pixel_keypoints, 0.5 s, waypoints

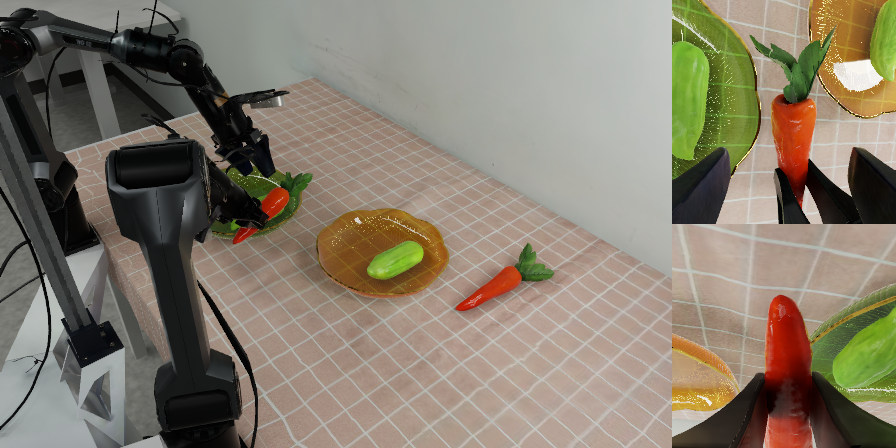R -149 -8 1018, 37 36 85, -77 -38 50, 23. L -146 -100 1018, 44 77 45, 63 10 -77, 70. Camera 723, 0 -79 -62

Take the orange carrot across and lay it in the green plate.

R383450504423492511415486499 L406380532453461528426458530
